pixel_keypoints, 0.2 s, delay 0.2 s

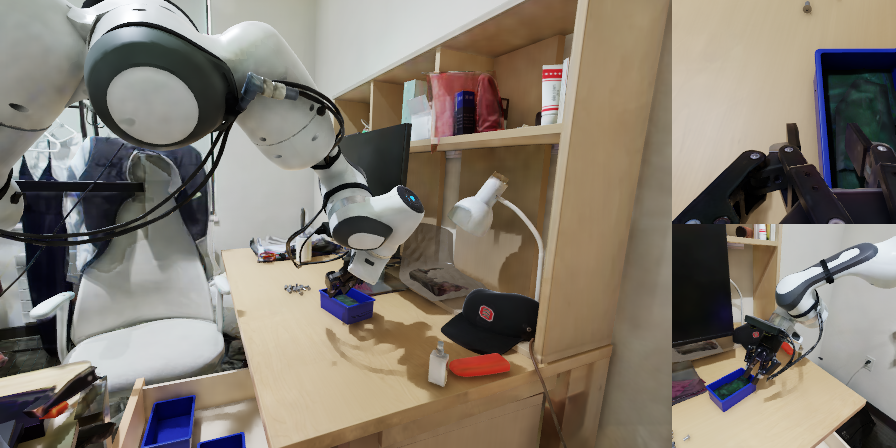R 5 173 840, -40 64 65, 82 -7 57, 39. Camera 390, 2 -99 -16

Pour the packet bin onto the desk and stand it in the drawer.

R522586521499623533505620506
